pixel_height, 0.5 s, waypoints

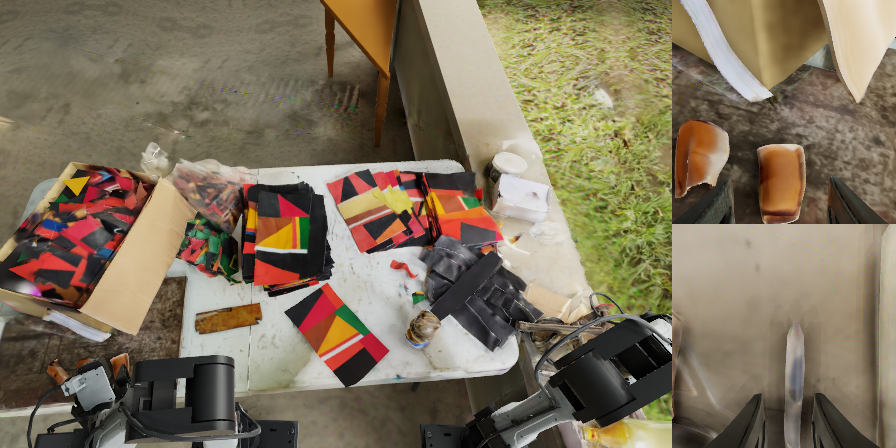R 533 947 248, -6 100 2, -16 1 -99, 25. L -450 888 235, -36 44 82, 92 -2 40, 46. Camera 970, 0 83 56, 100 0 0

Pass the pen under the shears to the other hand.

R583379018498500503479 L111376082500500499501
